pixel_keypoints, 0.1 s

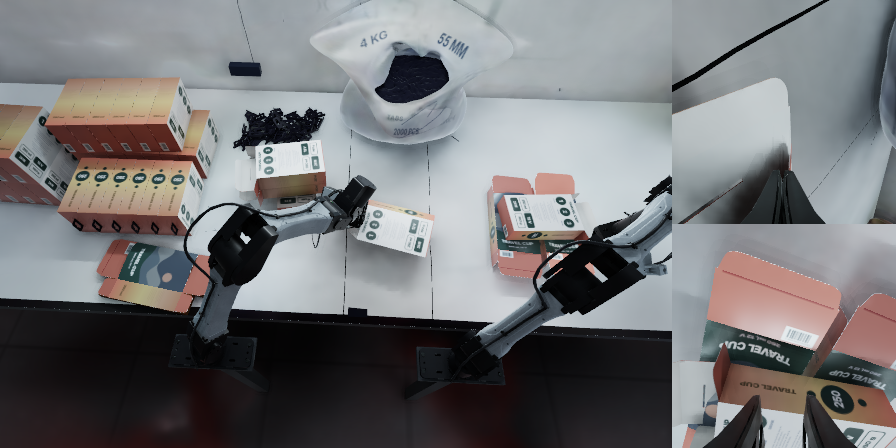R 627 55 897, -4 38 92, -96 23 -14, 22. L 70 -63 1088, 29 -22 93, 22 -93 -29, 3. Camera 987, -1 -50 -87

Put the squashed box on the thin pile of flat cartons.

R798506500767531500750538499 L506493485517478488516484486
